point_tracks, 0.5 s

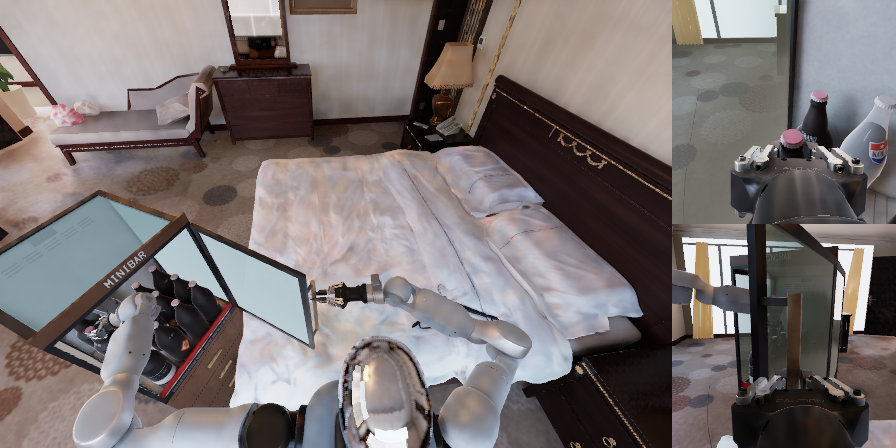R -80 259 922, -99 9 9, 0 -72 70, 17. L -888 392 944, -84 40 36, -4 -71 70, 31. Camera 1261, 1 -70 -72
0: (347.1, 294.6, 0.911)
1: (313.1, 301.8, 0.909)
2: (313.7, 292.2, 0.934)
10: (109.4, 322.9, 0.901)
11: (96.2, 324.8, 0.962)
12: (87.6, 338.8, 0.927)

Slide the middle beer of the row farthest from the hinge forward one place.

0: (347.6, 294.0, 0.911)
1: (313.8, 298.7, 0.916)
2: (314.2, 293.6, 0.930)
10: (108.2, 322.1, 0.895)
11: (91.4, 328.0, 0.943)
12: (87.9, 333.5, 0.929)
